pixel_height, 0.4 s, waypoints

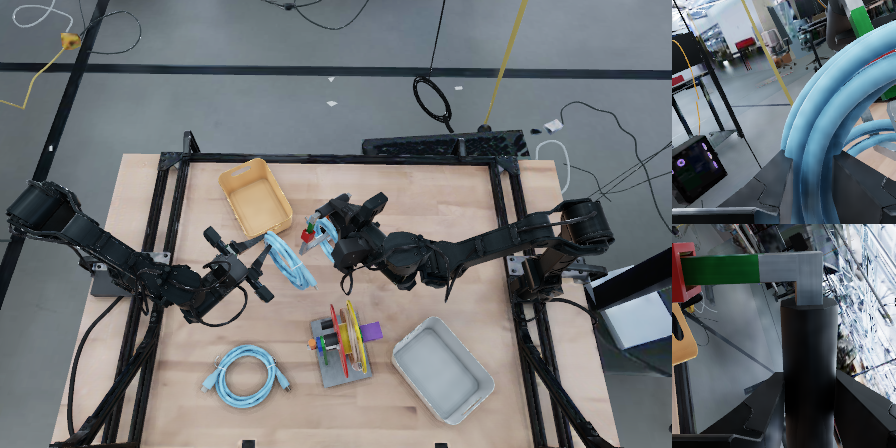R -3 748 381, -70 1 71, 29 -91 30, 20. L -133 790 329, 71 0 71, 66 35 -66, 17. Camera 1029, 0 91 42, 100 0 0

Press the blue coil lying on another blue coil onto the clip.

R334207281500501500480 L272238236499501500484
